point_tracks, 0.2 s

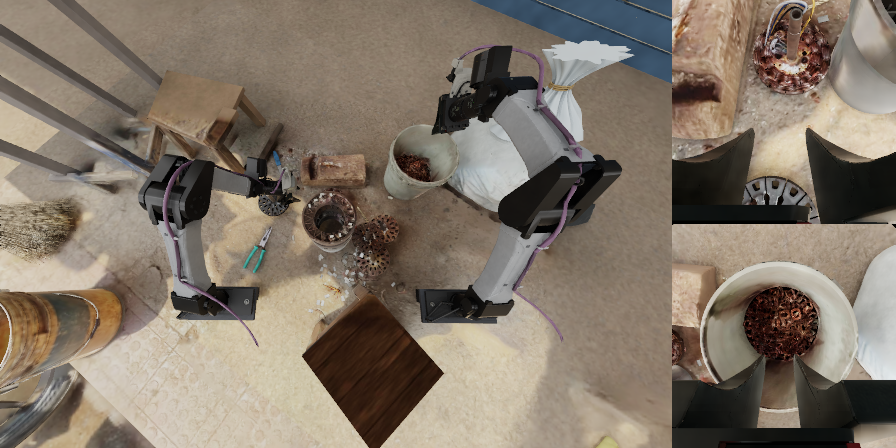R 348 -320 640, -7 -32 94, 99 -13 3, 30. L -162 -128 808, 85 1 53, 11 98 -19, 53. Camera 884, 0 -24 -97
0: (463.9, 123.1, 0.527)
1: (431.5, 130.3, 0.639)
2: (445.9, 128.7, 0.641)
10: (268.8, 191.2, 0.744)
11: (298.6, 202.1, 0.801)
12: (297.4, 186.0, 0.814)

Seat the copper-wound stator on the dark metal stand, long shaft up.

0: (463.9, 123.1, 0.527)
1: (431.4, 130.3, 0.639)
2: (445.9, 128.7, 0.641)
10: (283.8, 190.5, 0.771)
11: (311.2, 203.6, 0.818)
12: (311.7, 188.1, 0.835)
